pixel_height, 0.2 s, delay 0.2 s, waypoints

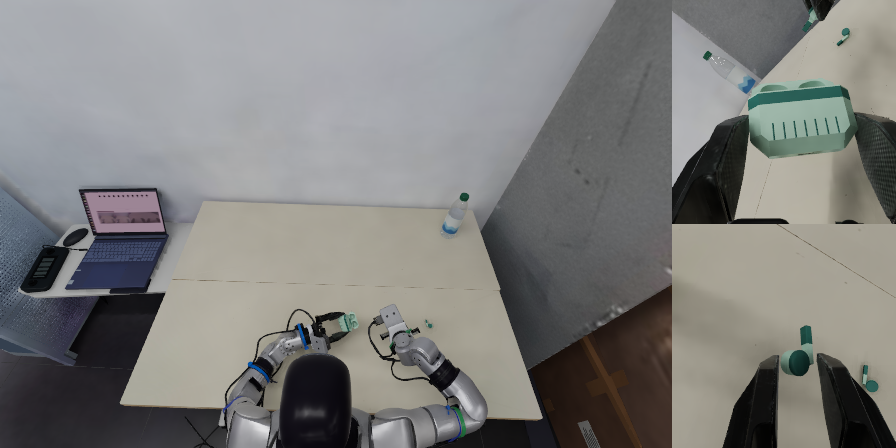R 195 911 378, 3 71 70, 89 -34 31, 18. L 39 925 383, 94 1 34, 21 76 -62, 54. Camera 1008, 1 76 65, 100 -2 0

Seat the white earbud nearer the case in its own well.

R388320116496465484493 L343324082500500500459
